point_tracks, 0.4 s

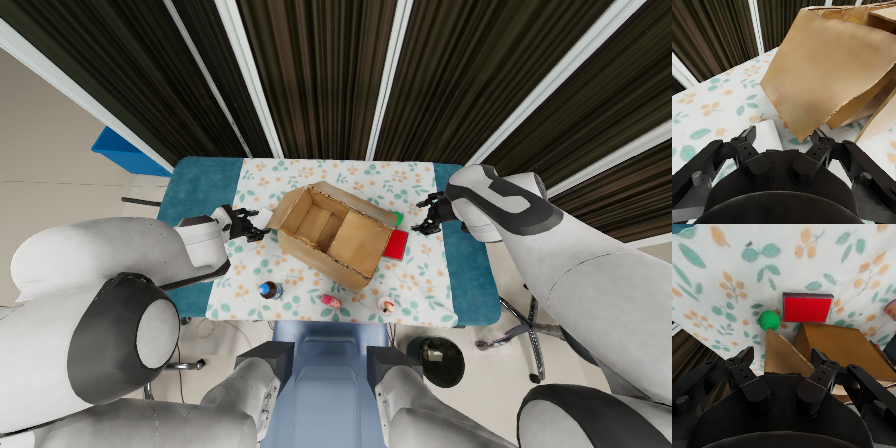R 280 -25 730, -48 16 86, -34 88 -35, 85. L -289 -11 829, 59 -21 78, 62 73 -28, 85. Camera 842, 1 -36 -93
0: (449.0, 209.1, 0.627)
1: (419.5, 204.1, 0.749)
2: (413.4, 230.0, 0.712)
10: (233.3, 228.2, 0.736)
11: (270.0, 231.0, 0.815)
12: (256.0, 211.7, 0.844)

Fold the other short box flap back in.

0: (448.9, 209.0, 0.627)
1: (419.5, 204.0, 0.749)
2: (413.4, 230.0, 0.712)
10: (220.9, 219.6, 0.704)
11: (260.3, 222.0, 0.784)
12: (244.8, 203.3, 0.812)
